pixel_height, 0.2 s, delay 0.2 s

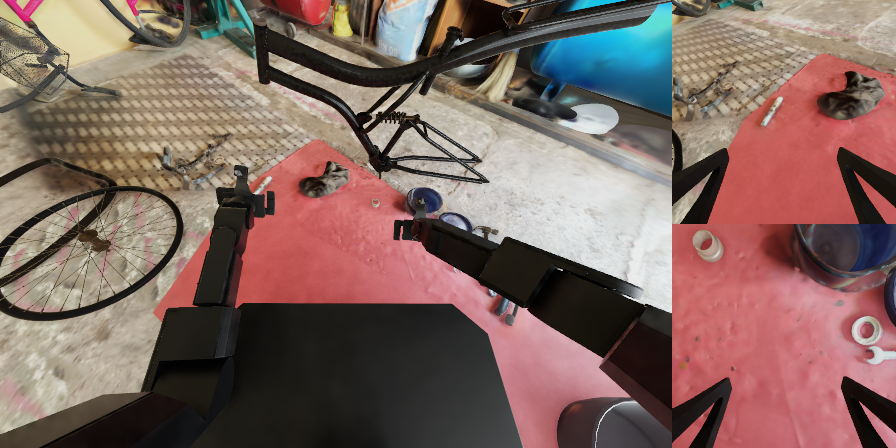R 267 677 348, 3 92 39, 100 0 -9, 99. L -248 507 393, -10 51 85, 99 16 2, 99. Base. Camera 770, 0 87 49, 100 0 0

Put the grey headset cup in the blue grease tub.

R411233093500500500500 L252193264 B519496514
